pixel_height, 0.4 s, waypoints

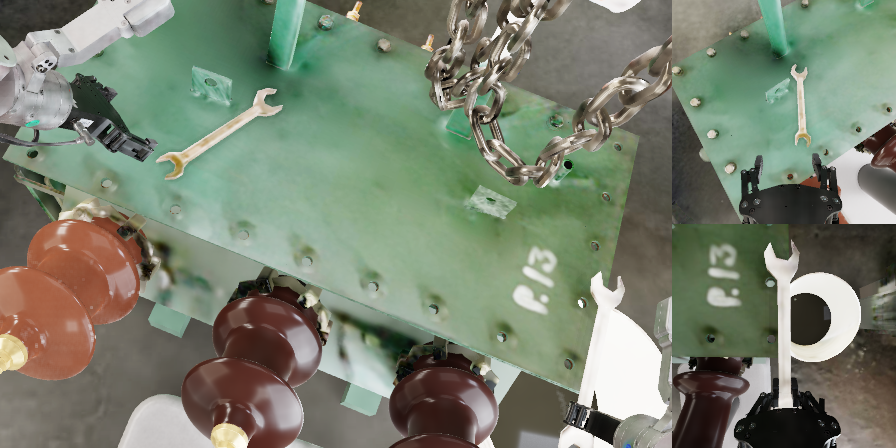R 413 816 51, 8 97 25, 94 0 -33, 16. L -129 746 360, 37 88 31, 64 0 -77, 69. Camera 849, 14 94 31, 99 -14 0

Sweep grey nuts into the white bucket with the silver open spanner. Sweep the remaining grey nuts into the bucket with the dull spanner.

R583391034499500499484 L124120103500500500501
